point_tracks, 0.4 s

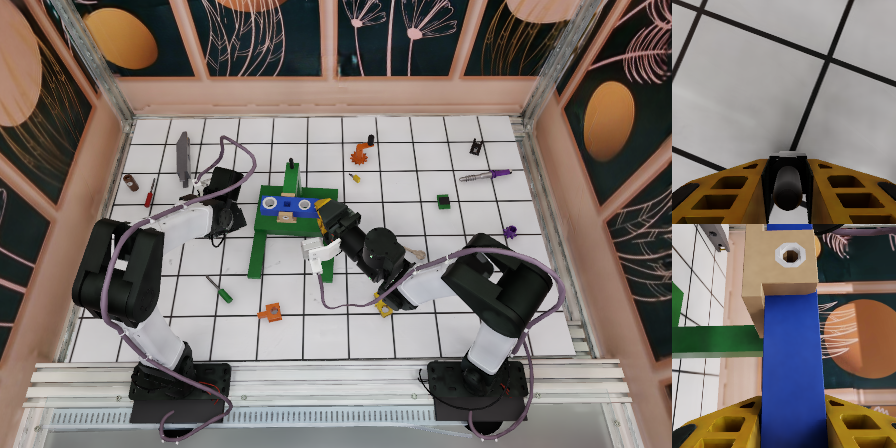R -33 -33 916, -66 -66 36, 2 -49 -87, 24. L -274 -6 1062, -20 4 98, 92 -34 20, 17. Camera 967, 1 -49 -87
0: (359.4, 247.3, 0.873)
1: (320.3, 213.8, 0.935)
2: (320.0, 202.7, 0.897)
10: (219.7, 219.0, 0.944)
11: (230.0, 218.9, 1.065)
12: (215.1, 224.1, 1.058)

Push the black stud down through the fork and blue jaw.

0: (359.3, 247.3, 0.873)
1: (320.1, 210.9, 0.925)
2: (320.0, 205.8, 0.907)
10: (218.2, 215.0, 0.926)
11: (225.4, 216.5, 1.045)
12: (217.2, 219.4, 1.041)
